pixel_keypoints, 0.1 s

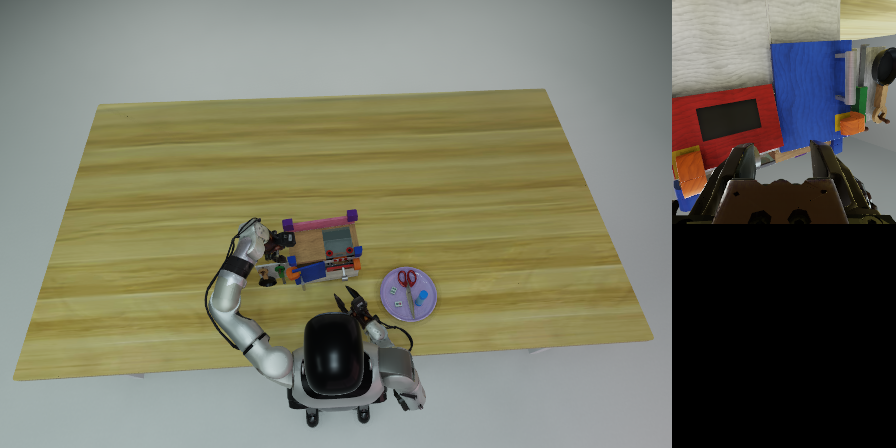R 19 217 1195, -61 -67 42, -79 51 -34, 38. L -154 89 1112, 37 38 85, -16 -87 46, 38. Camera 1299, -1 -46 -89

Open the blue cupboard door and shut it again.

R516635516494591519480613513 L426524500447530502449560498
